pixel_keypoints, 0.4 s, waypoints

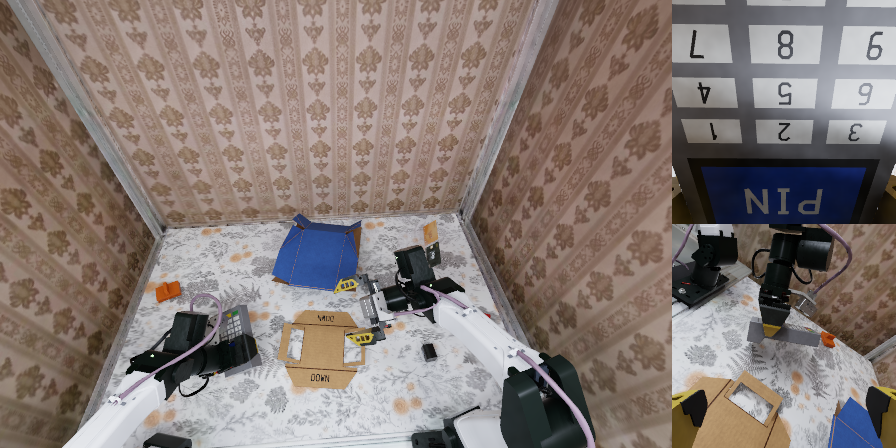R 23 195 703, -96 29 8, -27 -95 16, 94. L -245 327 790, 39 27 88, 86 -44 -25, 82. Camera 896, -1 -67 -74

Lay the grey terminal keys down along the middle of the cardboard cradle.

R561608500516669493502593498 L376693488427674479410671488
